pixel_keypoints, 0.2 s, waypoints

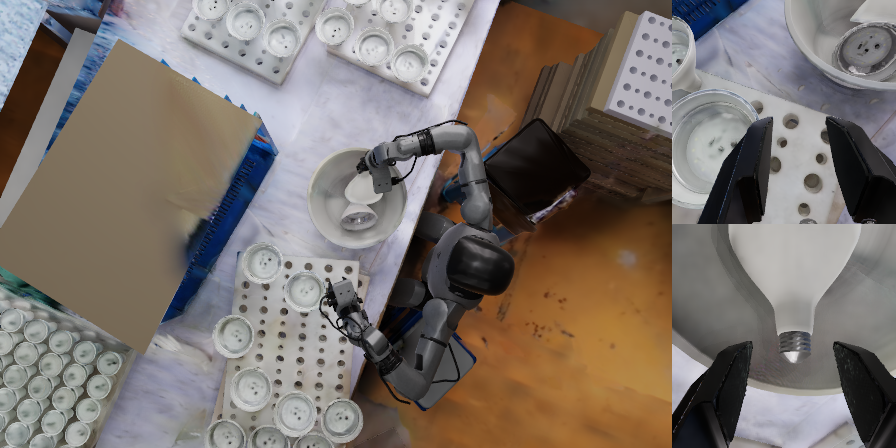R 94 -162 1369, -16 12 98, -95 23 -19, 51. L 4 157 1272, -28 -63 73, 95 -29 11, 33. Camera 1504, 0 -8 -100

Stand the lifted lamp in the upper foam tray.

R541403516543414516518423514 L515637500512581500491592499
